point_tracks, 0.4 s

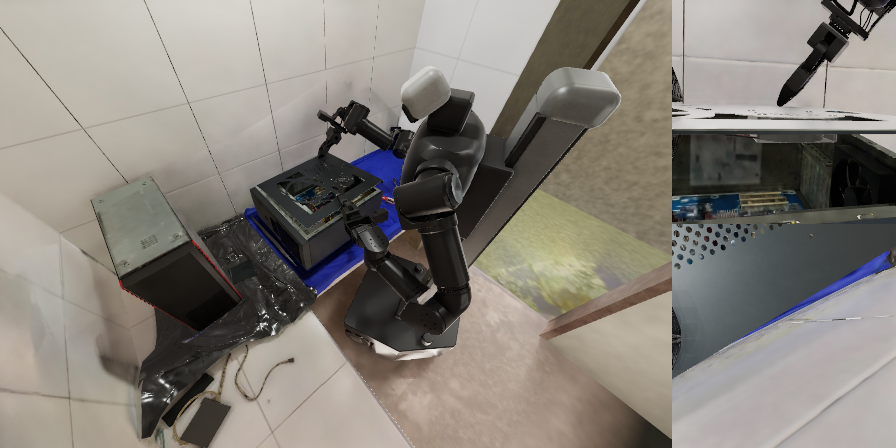R -92 -368 1282, -58 62 53, -22 -75 63, 0. L 11 -114 1022, -35 -60 72, 11 74 66, 17. Camera 944, 1 -65 -76
0: (331.7, 138.4, 1.218)
1: (319.5, 157.4, 1.276)
2: (318.8, 155.3, 1.288)
10: (349.3, 213.5, 0.936)
11: (339.0, 201.2, 1.035)
12: (338.1, 194.3, 1.010)

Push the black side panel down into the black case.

0: (332.1, 139.8, 1.223)
1: (320.3, 158.9, 1.281)
2: (319.6, 156.8, 1.294)
10: (352.1, 218.9, 0.913)
11: (342.0, 208.5, 1.020)
12: (340.5, 200.0, 0.993)
